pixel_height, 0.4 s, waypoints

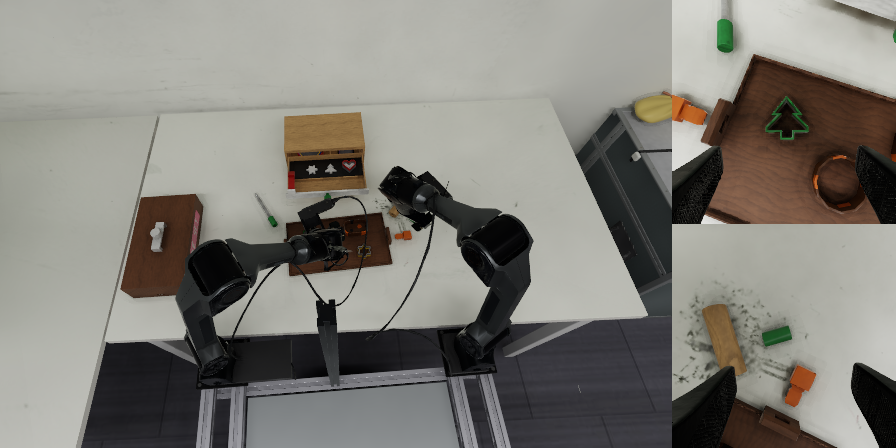R 193 853 512, 33 92 22, 55 0 -83, 79. L -76 889 450, -23 85 47, 90 0 44, 93. Camera 954, -1 87 49, 100 1 0

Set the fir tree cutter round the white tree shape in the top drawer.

R413212102500501499501 L310239038500499500475
